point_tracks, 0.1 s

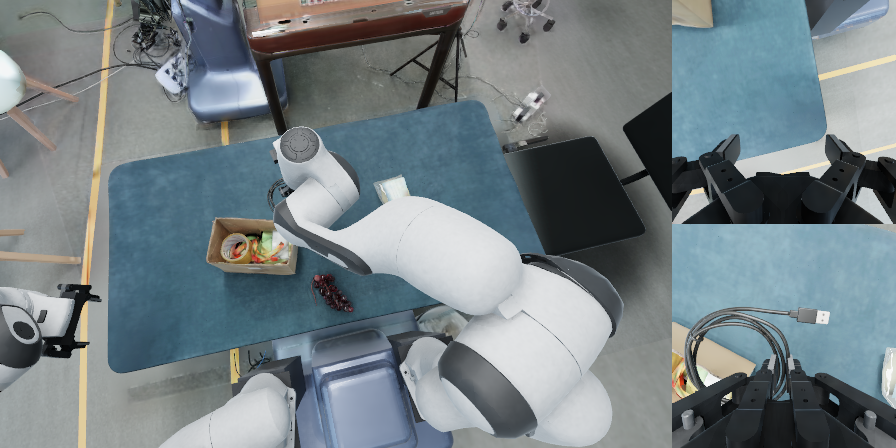R -89 -96 865, -8 13 99, 89 -43 13, 9. L -551 218 704, 0 35 94, -3 94 -35, 85. Camera 1022, 0 -31 -95
0: (302.4, 177.3, 0.746)
1: (298.8, 191.3, 0.863)
2: (308.2, 187.0, 0.867)
10: (42.8, 317.8, 0.591)
11: (82.6, 346.4, 0.686)
12: (96.9, 297.5, 0.722)

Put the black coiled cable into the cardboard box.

0: (289.5, 195.6, 0.726)
1: (288.9, 203.3, 0.844)
2: (296.0, 200.9, 0.846)
